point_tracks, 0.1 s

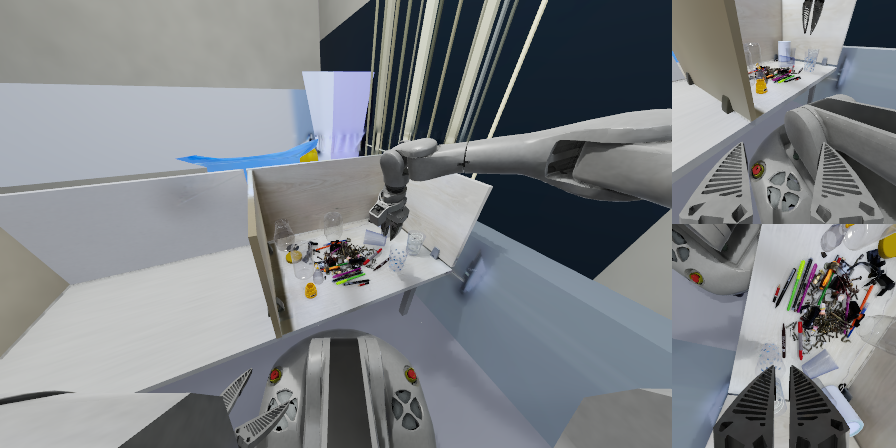R 210 45 746, 14 64 75, -65 -52 56, 23. L -175 416 473, 42 4 91, 87 27 -41, 119. Base. Camera 657, 0 -84 -54
0: (391.4, 214.6, 0.656)
1: (393.3, 238.2, 0.734)
2: (384.7, 232.3, 0.758)
10: (219.6, 436.4, 0.364)
11: (287.4, 408.0, 0.444)
12: (247.7, 372.9, 0.501)
base: (0.000, 0.000, 0.000)

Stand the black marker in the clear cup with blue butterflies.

0: (385.0, 217.8, 0.690)
1: (390.2, 239.5, 0.765)
2: (382.0, 234.4, 0.791)
10: (219.7, 436.4, 0.364)
11: (287.5, 407.8, 0.444)
12: (247.7, 372.9, 0.501)
base: (0.000, 0.000, 0.001)
